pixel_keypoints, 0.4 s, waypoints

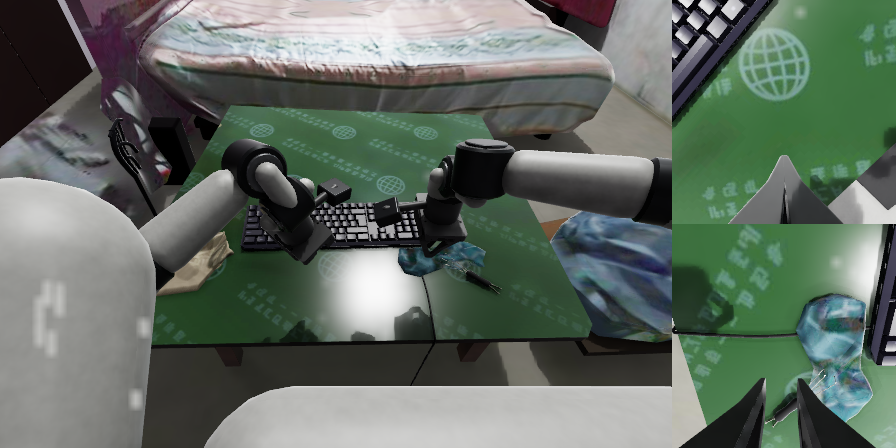R 171 45 613, -1 70 72, 1 -72 70, 20. L -43 53 595, 21 50 84, 71 52 -48, 0. Base. Camera 582, 1 -70 -72

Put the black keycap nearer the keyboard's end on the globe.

R608463499594551497590523503 L455493499480549500472539500 B520505502
